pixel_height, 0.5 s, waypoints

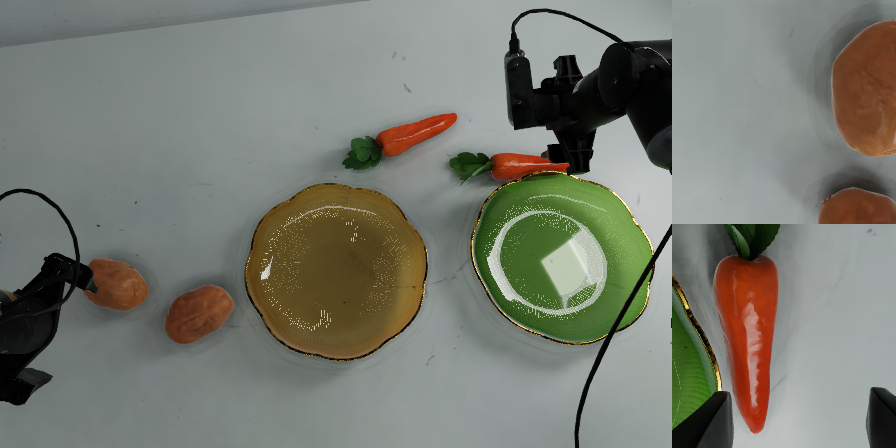R 285 645 383, -2 96 27, -8 -27 96, 57. L -314 632 114, 2 99 12, 39 -12 92, 101. Camera 750, 0 93 36, 100 0 0

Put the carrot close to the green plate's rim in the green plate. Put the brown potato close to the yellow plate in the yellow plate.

R518146071491496483494 L084302091493502493500
